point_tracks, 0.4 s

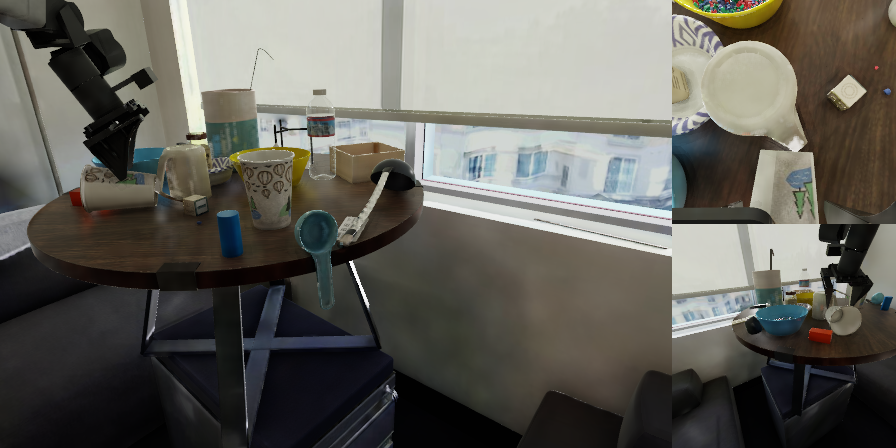R -392 -102 733, 44 76 48, 31 37 -87, 74. Camera 240, -3 -93 -37
0: (73.7, 109.7, 0.676)
1: (126.6, 162.3, 0.774)
2: (118.5, 175.3, 0.692)

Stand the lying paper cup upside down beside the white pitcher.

0: (83.0, 117.9, 0.688)
1: (133.4, 169.9, 0.785)
2: (125.4, 182.6, 0.701)
